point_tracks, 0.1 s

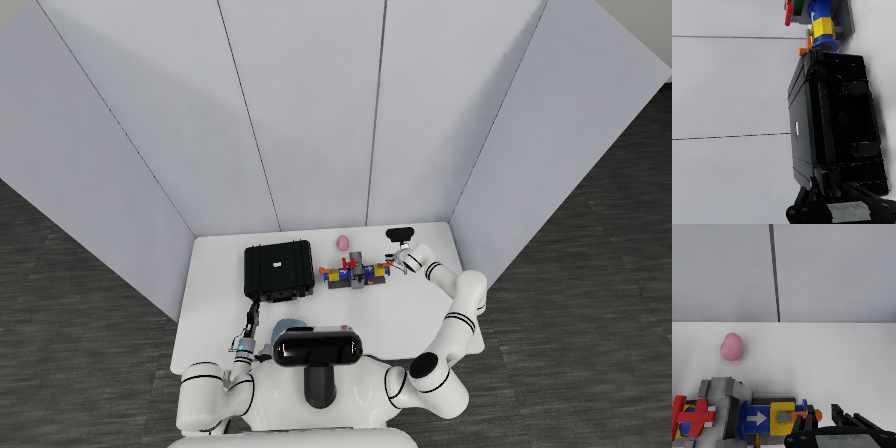R 227 127 1363, -4 7 100, 99 -10 4, 25. L -297 304 1299, 7 -75 65, 3 66 75, 19. Camera 1376, -2 -56 -83
0: (400.9, 257.2, 1.244)
1: (388.3, 257.0, 1.362)
2: (399.7, 255.8, 1.364)
10: (248.8, 336.6, 1.220)
11: (257.3, 308.0, 1.313)
12: (255.2, 303.0, 1.284)

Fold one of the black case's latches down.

10: (247.8, 336.5, 1.208)
11: (256.2, 307.2, 1.299)
12: (254.4, 303.0, 1.274)
